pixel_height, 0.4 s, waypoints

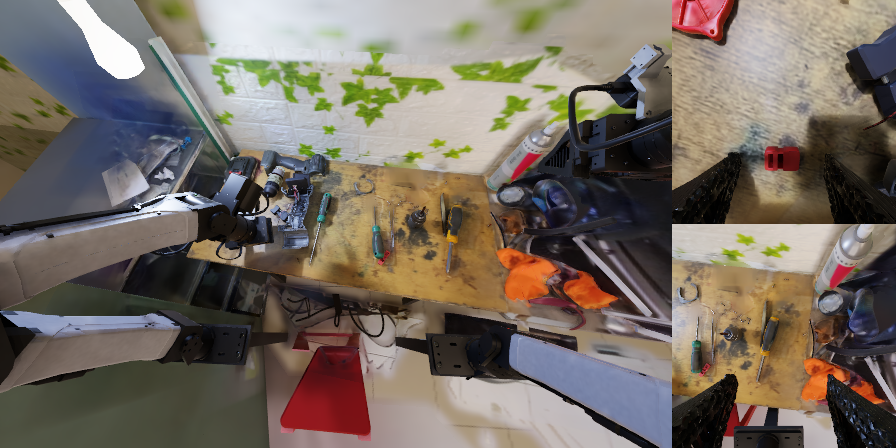R 351 265 227, 2 90 44, 100 1 -7, 71. L -236 546 239, -3 96 26, 99 -1 16, 66. Camera 561, -3 89 45, 100 3 0

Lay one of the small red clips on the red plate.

R571166296500500500499 L258236016504498503499
